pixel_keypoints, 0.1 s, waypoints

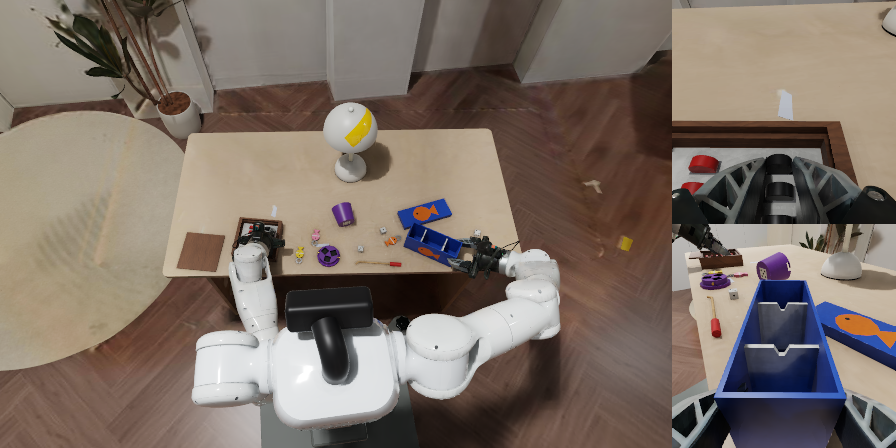R 371 88 1317, -80 -16 57, 45 -79 42, 60. L -232 23 1383, 7 -39 92, 100 8 -5, 18. Camera 1251, 0 -47 -88

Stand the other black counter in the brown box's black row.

R652552500611554502617528498 L423532499439511500424509500
